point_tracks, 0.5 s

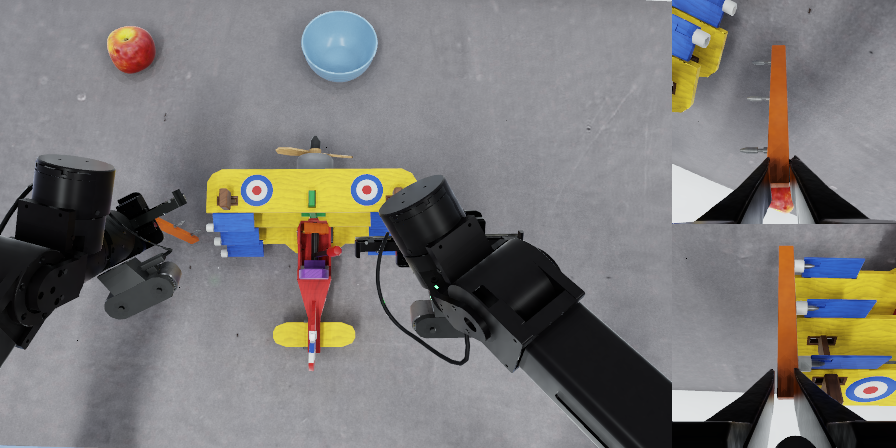R 106 -2 632, 0 -27 96, -100 2 1, 12. L -234 -6 650, 6 -20 98, -90 42 14, 12. Camera 766, 0 -32 -95
0: (447.0, 255.6, 0.516)
1: (440.8, 222.3, 0.632)
2: (413.1, 222.8, 0.632)
10: (92.6, 241.9, 0.533)
11: (130.7, 224.7, 0.652)
12: (153.6, 213.4, 0.648)

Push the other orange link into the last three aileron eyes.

0: (447.0, 256.0, 0.516)
1: (435.4, 222.6, 0.632)
2: (418.3, 222.9, 0.632)
10: (116.8, 242.6, 0.531)
11: (155.3, 228.4, 0.651)
12: (171.9, 227.2, 0.650)
